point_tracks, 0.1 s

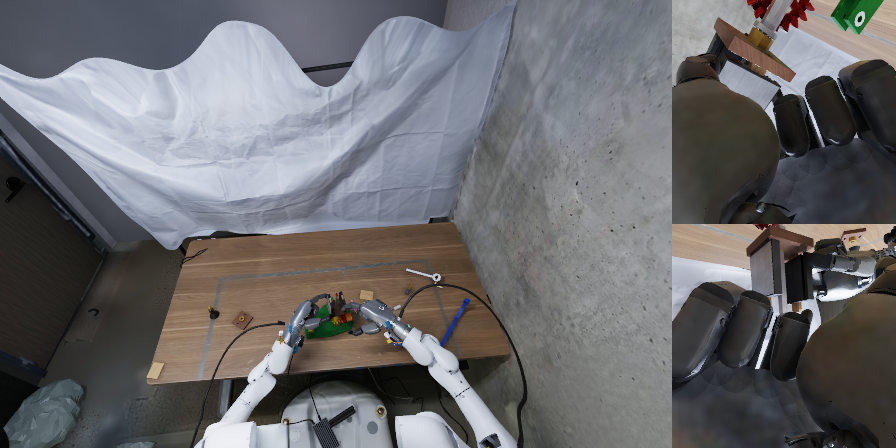R 50 355 1136, -62 44 65, 24 89 -38, 70, tips -79 -126 220, -79 -210 222, -31 -144 124, -10 -148 121, 4 -149 111. L -25 335 1233, 93 0 37, -25 -74 63, 58, tips -59 128 229, -57 198 230, -23 143 133, -4 147 129, 11 154 118. Camera 1311, -3 -66 -75
0: (372.5, 312.9, 1.058)
1: (346.5, 308.9, 1.153)
2: (352.9, 333.9, 1.119)
3: (-0.079, -0.126, 0.220)
4: (-0.079, -0.210, 0.222)
5: (-0.031, -0.144, 0.124)
6: (-0.010, -0.148, 0.121)
7: (0.004, -0.149, 0.111)
10: (300.2, 311.8, 1.189)
11: (327.3, 299.8, 1.258)
12: (332.0, 317.6, 1.209)
13: (-0.059, 0.128, 0.229)
14: (-0.057, 0.198, 0.230)
15: (-0.023, 0.143, 0.133)
16: (-0.004, 0.147, 0.129)
17: (0.011, 0.154, 0.118)

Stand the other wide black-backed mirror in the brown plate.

0: (372.5, 312.9, 1.058)
1: (346.5, 308.6, 1.153)
2: (352.9, 334.1, 1.119)
6: (-0.010, -0.148, 0.122)
7: (0.004, -0.150, 0.111)
10: (300.2, 312.4, 1.194)
11: (328.5, 305.2, 1.249)
12: (330.5, 313.1, 1.227)
17: (0.011, 0.155, 0.117)
